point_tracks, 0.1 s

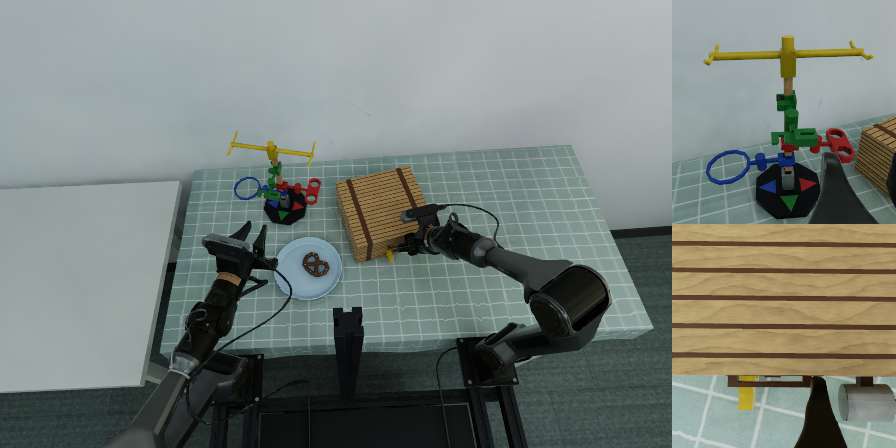R 208 41 997, -11 1 99, 97 -23 11, 39. L -172 11 829, 25 -76 59, 97 24 -10, 29. Camera 981, -2 -50 -87
0: (433.4, 241.6, 0.877)
1: (405.7, 242.6, 0.993)
2: (427.5, 237.2, 1.000)
10: (232.8, 276.6, 0.758)
11: (266.6, 232.1, 0.827)
12: (245.0, 226.6, 0.832)

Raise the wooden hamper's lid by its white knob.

0: (432.9, 242.7, 0.883)
1: (405.4, 243.9, 0.999)
2: (427.4, 238.4, 1.006)
10: (232.8, 276.5, 0.758)
11: (266.9, 232.1, 0.827)
12: (244.7, 226.5, 0.832)
